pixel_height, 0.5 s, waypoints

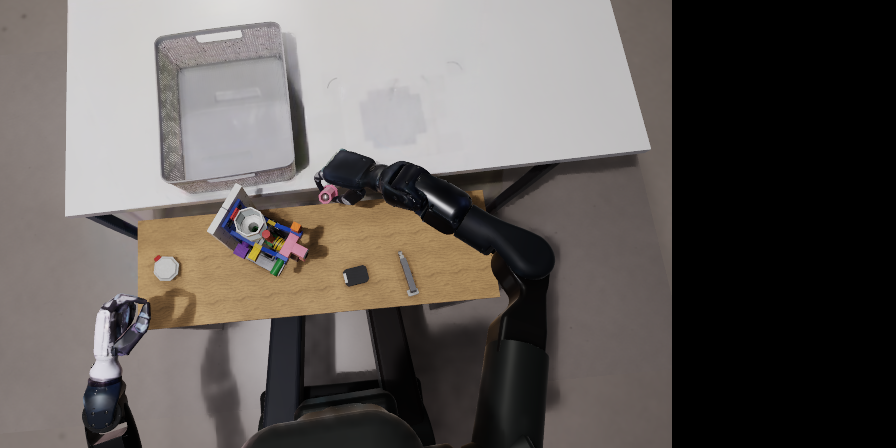R -24 980 288, -51 74 -43, -77 -17 62, 25, tips -55 89 160, -59 135 172, -48 91 112, -66 101 104, -85 106 97. L -345 877 58, 83 -7 55, -54 -35 77, 0, tips -4 104 160, -6 136 166, 13 109 112, 26 107 111, 47 108 113. Camera 1061, -1 97 22, 100 1 0

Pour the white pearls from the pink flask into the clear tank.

R282193139529480487475i500500500m500500500 L147302184500500500499t500499500i500499500m500500500
